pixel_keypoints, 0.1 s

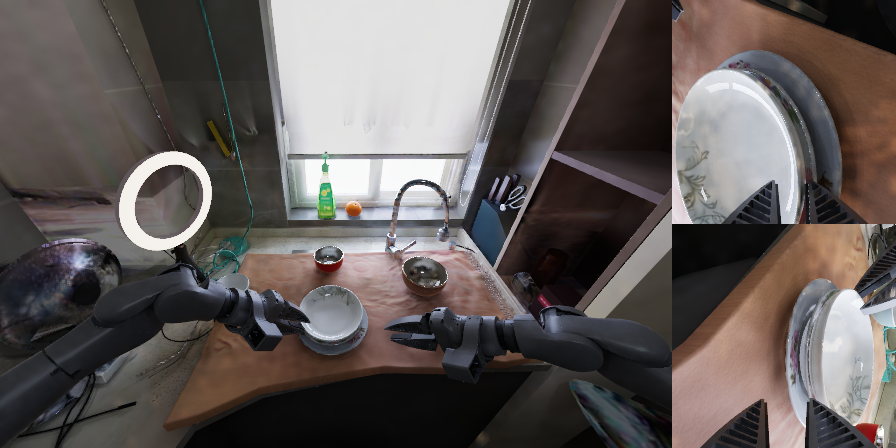R 146 275 626, -71 25 65, -48 -85 -19, 27. L -90 267 659, 53 45 72, -62 79 -3, 19. Base. Camera 650, 0 -84 -55

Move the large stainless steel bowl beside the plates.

R606657510564668508556641513 L432635490459657492470636492 B500500500
